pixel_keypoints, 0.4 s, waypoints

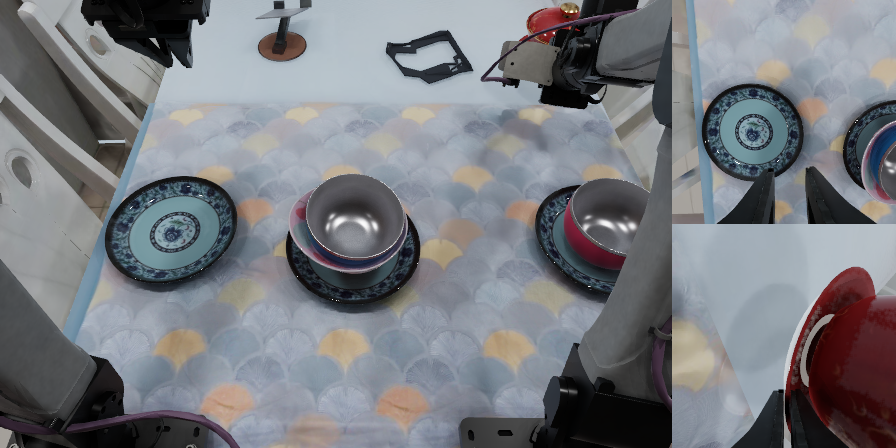R 347 -237 749, 17 -23 96, 14 -96 -25, 3. L -165 -174 489, -1 36 93, 100 -1 1, 15. Camera 553, -1 -58 -82

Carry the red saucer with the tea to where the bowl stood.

R657298474625313479625294481 L296116500
